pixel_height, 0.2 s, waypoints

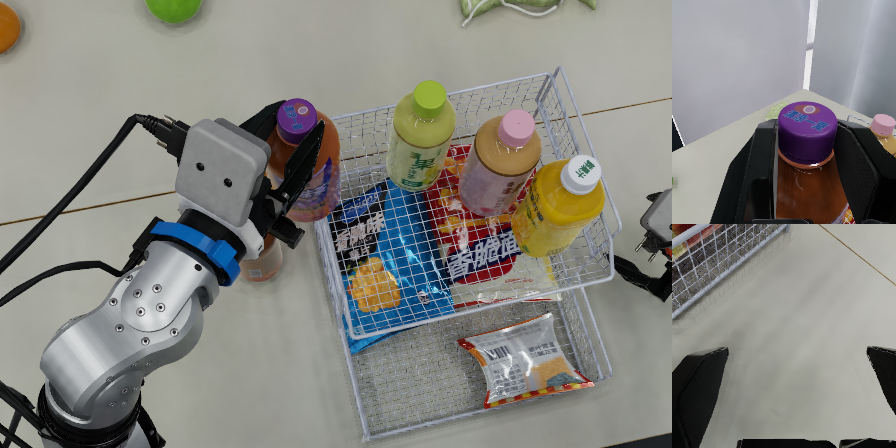R 343 881 309, -48 67 57, 62 -21 76, 82. L -28 525 266, 51 11 85, 86 1 -51, 28. Camera 942, 0 94 34, 100 0 0

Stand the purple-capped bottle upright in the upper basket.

R633228062 L334122410497499500472
